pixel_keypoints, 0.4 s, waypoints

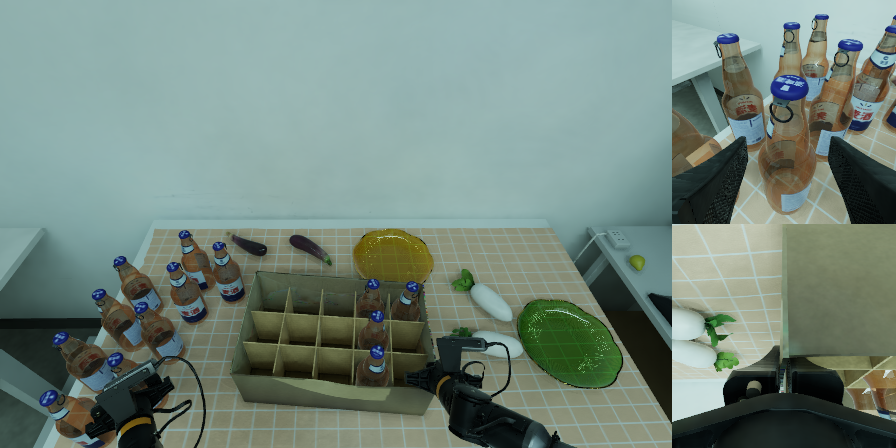R 208 306 767, 3 10 100, -100 -5 3, 4. L -410 309 707, -56 -28 78, 80 -42 43, 64. Camera 905, 1 -71 -71

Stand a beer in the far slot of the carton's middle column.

R613744500601714500592714500 L299774547314695540267733540
